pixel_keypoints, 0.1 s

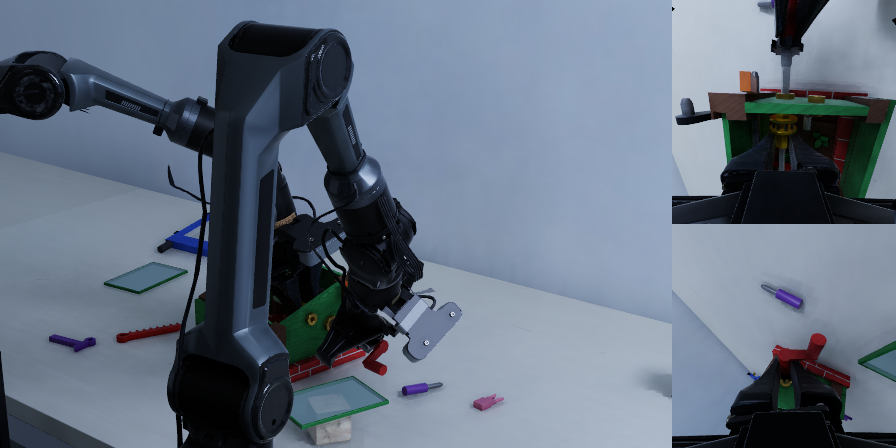R 40 135 1265, -2 54 84, -67 62 -41, 15. L -41 105 1355, 28 89 36, -72 44 -54, 18. Camera 577, 0 -95 -31

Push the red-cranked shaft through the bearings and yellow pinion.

R533594504534658501523675506 L440498498463630502475619495
